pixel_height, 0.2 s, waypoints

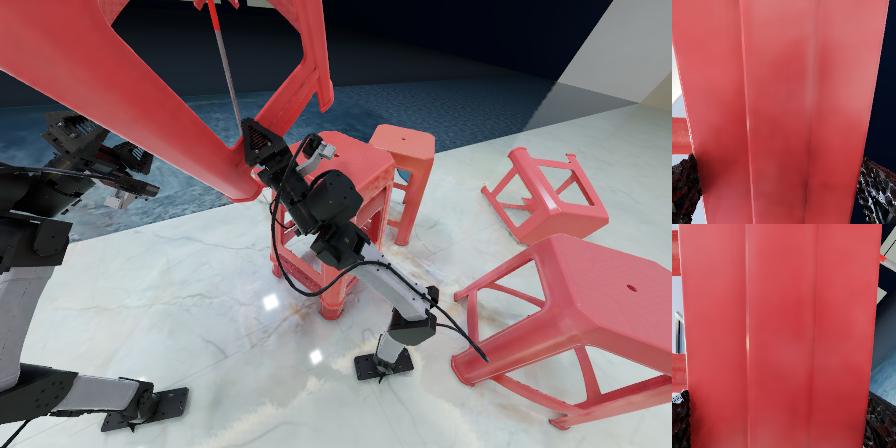R -126 186 389, -59 -51 62, 5 75 66, 90. L -335 182 381, 66 -44 61, -10 75 65, 90. Camera 879, 6 72 70, 100 -8 0

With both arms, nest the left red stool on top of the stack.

R305135725496512507459 L148122722506513491459
